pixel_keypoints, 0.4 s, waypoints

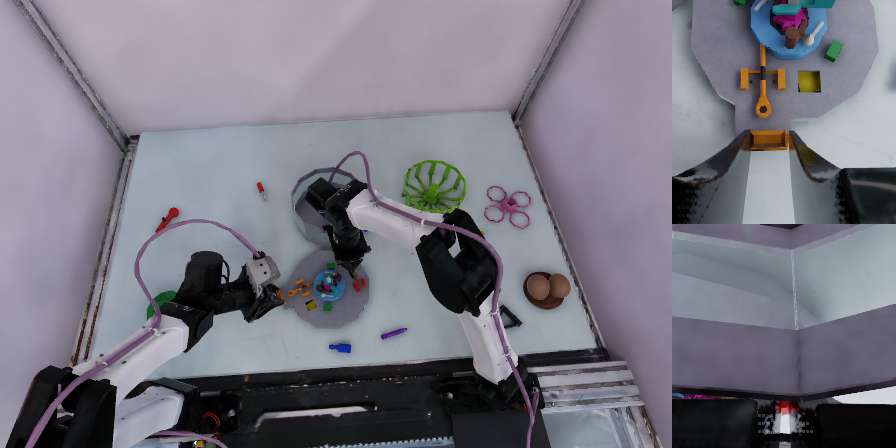R 32 98 966, 0 44 90, 96 -25 12, 0. L -129 154 899, 78 -9 62, 46 76 -47, 25. Camera 923, -1 -49 -87

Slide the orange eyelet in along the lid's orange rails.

R512543529506574524517570525 L391620499445612503440593497
